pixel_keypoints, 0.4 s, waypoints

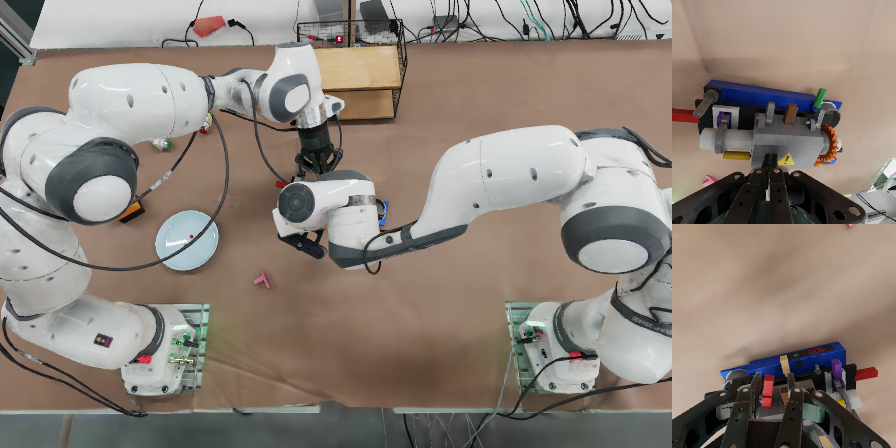R -27 -20 981, 10 5 99, -90 -42 11, 33. L -31 -123 997, 15 72 68, 99 -7 -15, 0. Camera 1055, -2 -33 -94

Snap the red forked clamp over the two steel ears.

R496454484505487479490474482 L479378505491435504484436504
